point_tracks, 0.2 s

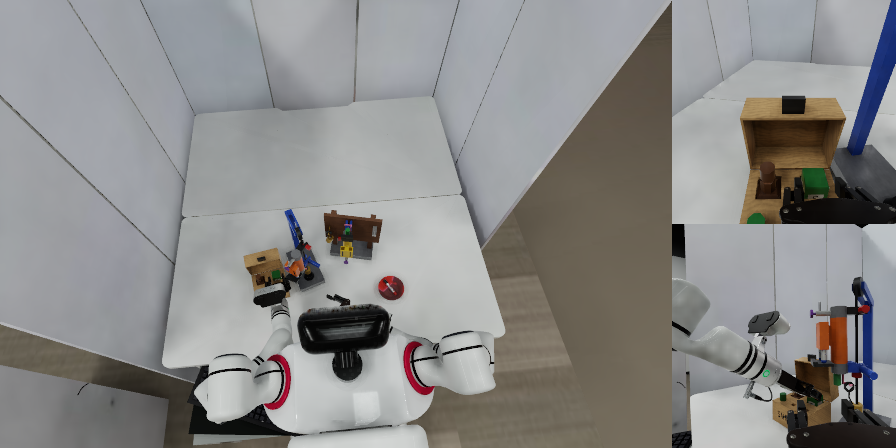R -29 263 1207, -89 -38 24, 45 -78 44, 45. L -213 197 1322, -21 -45 87, 96 -24 11, 41. Camera 1326, -2 -50 -87
0: (360.5, 320.9, 1.178)
1: (322.4, 313.6, 1.192)
2: (331.6, 296.0, 1.221)
10: (279.0, 300.3, 1.218)
11: (284.9, 277.0, 1.325)
12: (268.1, 281.5, 1.319)

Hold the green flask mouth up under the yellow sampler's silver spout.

10: (279.6, 300.1, 1.222)
11: (285.1, 276.8, 1.329)
12: (268.1, 281.3, 1.322)
